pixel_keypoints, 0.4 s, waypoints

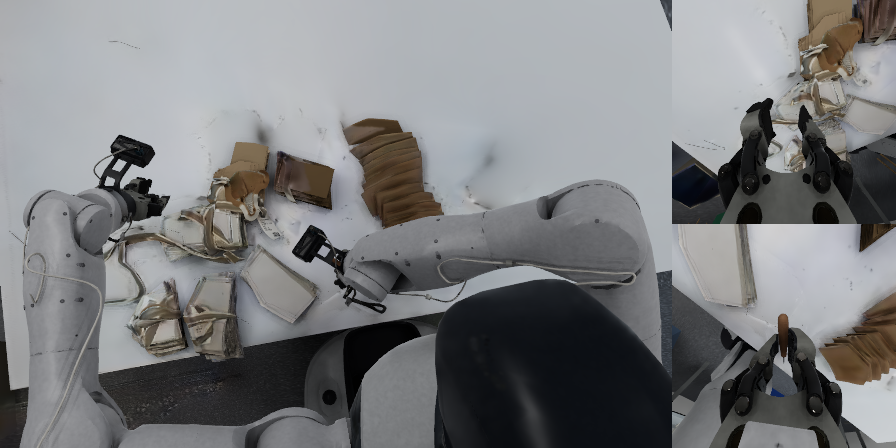R 18 95 971, -22 11 97, 54 -81 21, 12. L -368 -55 914, 14 -21 97, 94 33 -7, 32. Camera 1072, 0 -19 -98

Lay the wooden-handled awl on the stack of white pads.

R472582523459590520463578517 L286475500334467500309453500
